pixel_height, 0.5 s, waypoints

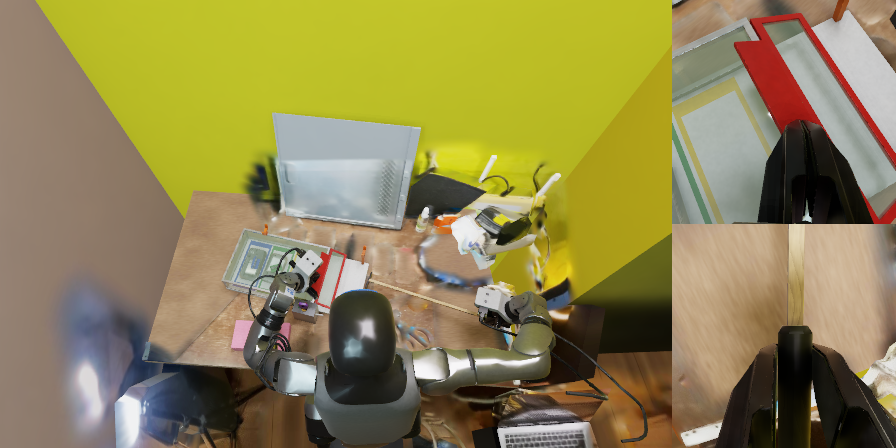R 383 1075 323, -30 95 10, 38 2 93, 18. L -79 1073 450, 47 74 48, 72 -1 -69, 0. Camera 1156, -2 87 50, 100 2 0

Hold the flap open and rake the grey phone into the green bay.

R501320097500508496482 L323275093501502498500
